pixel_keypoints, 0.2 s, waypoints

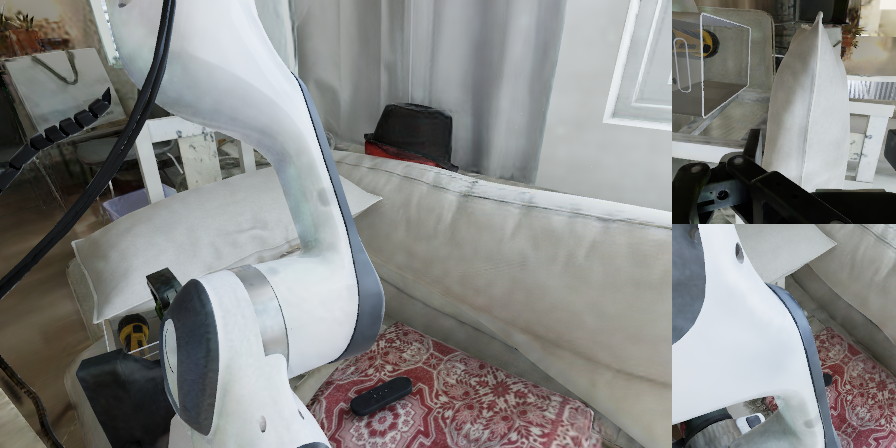R -234 119 547, -59 -18 79, -17 -92 -34, 88. Camera 692, -7 -89 -45

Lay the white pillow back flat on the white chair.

R354661471339658474314558476
